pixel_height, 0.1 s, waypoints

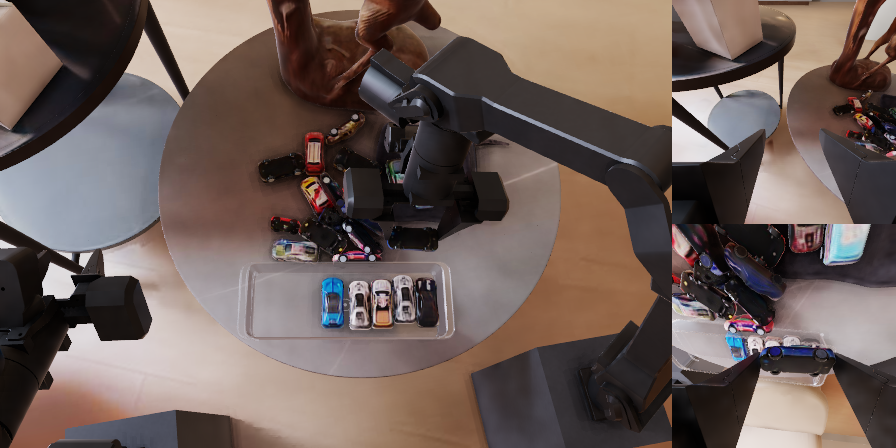R 96 659 231, -10 94 -33, 99 12 3, 59. L -266 534 157, -1 54 84, 100 -3 3, 50. Camera 748, 0 94 35, 100 0 0

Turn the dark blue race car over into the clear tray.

R400248119547438545460 L160293204520544474496
